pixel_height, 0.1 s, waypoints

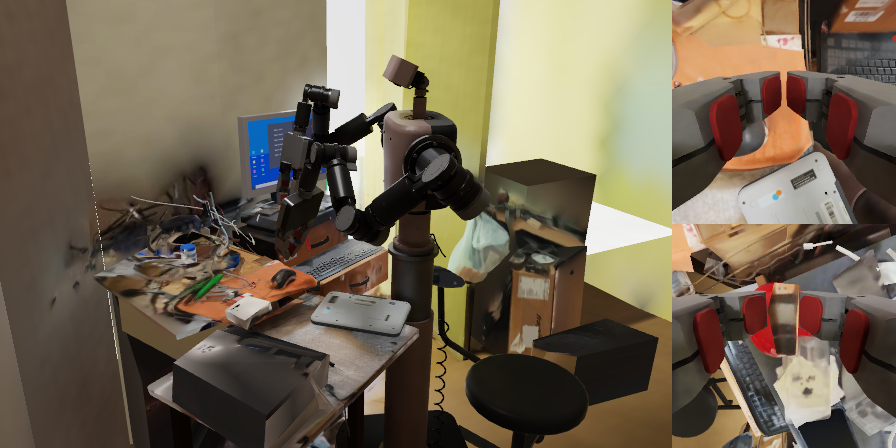R -182 693 2084, -20 97 -13, -50 1 87, 23. L -160 766 1807, -25 90 36, 69 -10 72, 13. Camera 919, 0 34 94, 100 0 0

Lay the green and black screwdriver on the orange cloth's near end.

R286208222500500500501 L288256154501500500499
